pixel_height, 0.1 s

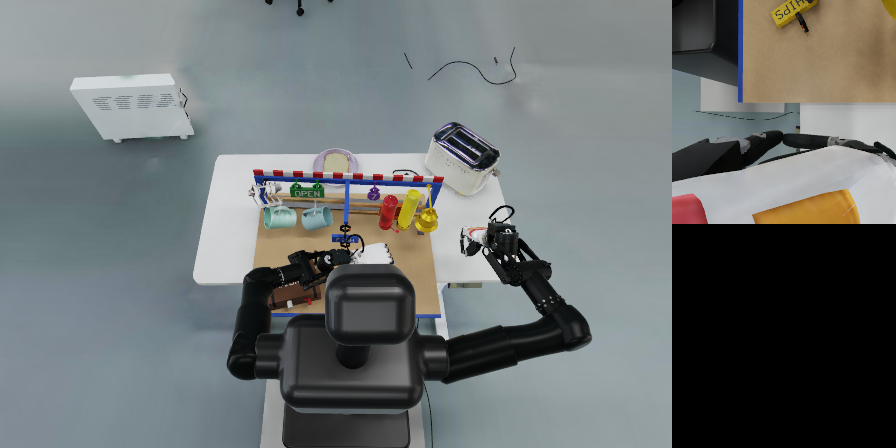R 412 1085 536, -38 90 -21, 0 23 97, 0, tips -42 129 184, -50 160 196, -51 123 149, -71 125 142, -93 128 136. L 170 1244 530, 35 88 -32, 86 -16 49, 58, tips -1 125 173, 2 204 183, 17 140 131, 32 150 122, 53 158 115. Camera 1299, 0 86 51, 100 0 0

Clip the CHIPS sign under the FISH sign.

R462252214t500500500 L382275044499500500505t500501500l500500500
